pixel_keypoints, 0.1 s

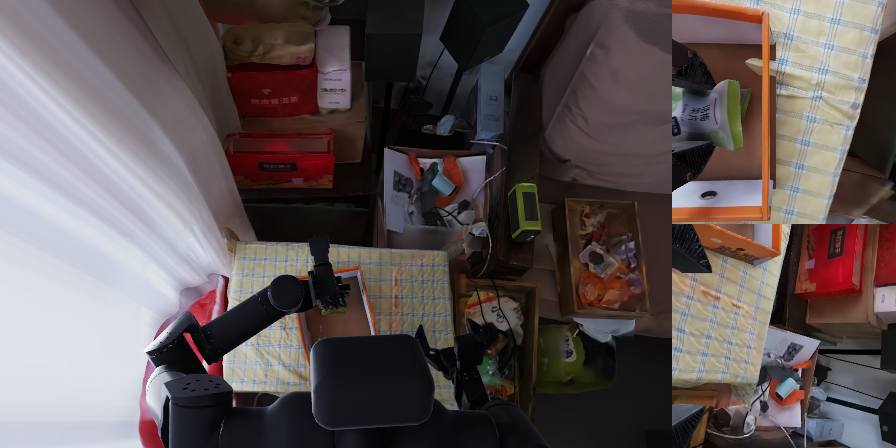R 260 228 1247, -12 -56 82, 99 -14 4, 108. L -12 187 1370, 5 22 97, 98 -20 0, 48. Camera 1410, 1 -35 -94

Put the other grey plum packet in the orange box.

L493601512500607511491610511
